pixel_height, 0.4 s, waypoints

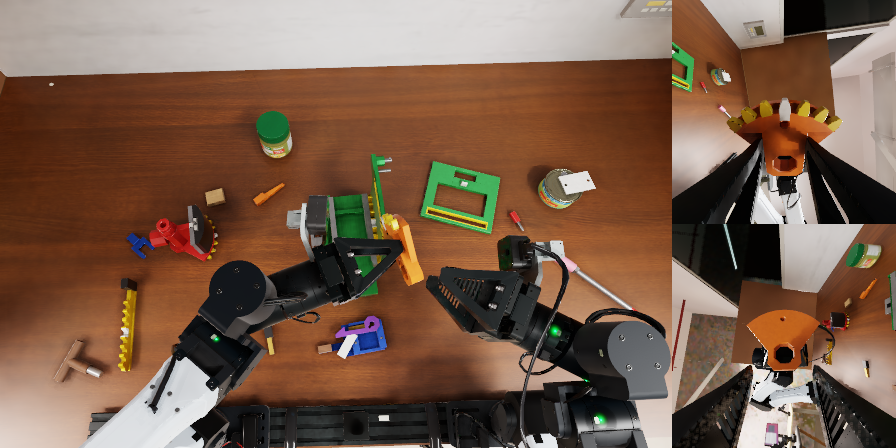R 124 487 114, -89 -5 45, -1 100 9, 61. L 64 484 150, 93 -5 36, -1 -99 -13, 40. Camera 785, -1 93 36, 100 1 0

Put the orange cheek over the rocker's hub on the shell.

R460296297496496499501 L391252301500500500460
